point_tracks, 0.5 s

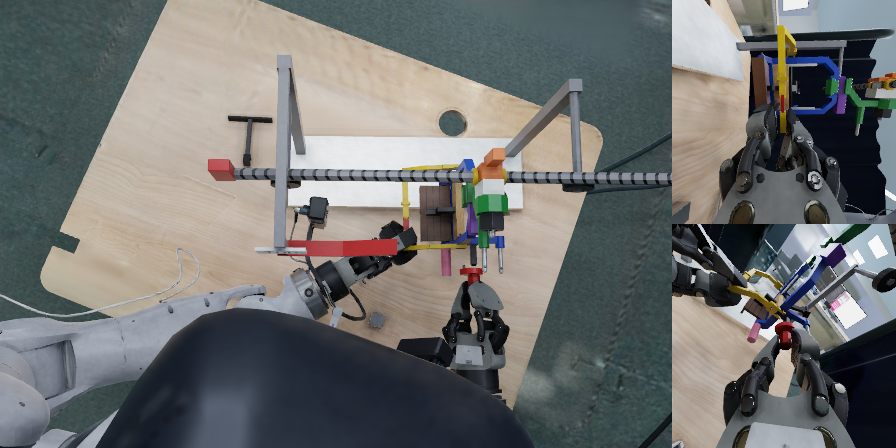R 192 88 923, -1 -98 20, 72 -14 -68, 16. L 103 19 952, 86 -50 8, 0 -16 -99, 8. Camera 1092, 0 -16 -99
0: (477.4, 375.1, 0.899)
1: (462.1, 288.2, 0.935)
2: (484.1, 286.2, 0.911)
10: (335.8, 279.1, 0.942)
11: (408.7, 235.9, 0.938)
12: (406.6, 238.6, 0.966)

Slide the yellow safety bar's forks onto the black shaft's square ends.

0: (476.6, 370.3, 0.899)
1: (466.9, 283.0, 0.930)
2: (479.2, 281.9, 0.916)
10: (335.9, 279.1, 0.943)
11: (408.5, 236.4, 0.943)
12: (407.0, 238.4, 0.962)
